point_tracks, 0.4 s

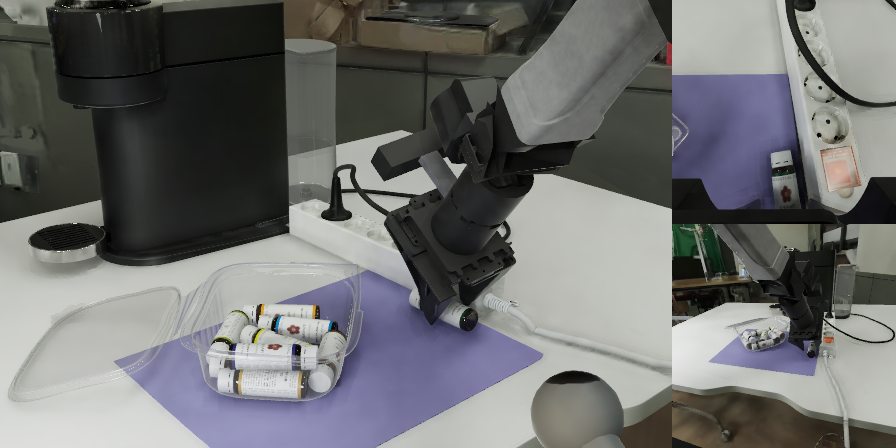R 118 85 864, -25 50 83, 82 -34 45, 45. Camera 421, 0 -93 -37
0: (498.1, 251.3, 0.765)
1: (425.9, 318.7, 0.849)
2: (474.2, 294.5, 0.879)

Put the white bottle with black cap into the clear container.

0: (497.9, 251.5, 0.765)
1: (443.2, 310.4, 0.860)
2: (457.9, 303.0, 0.869)
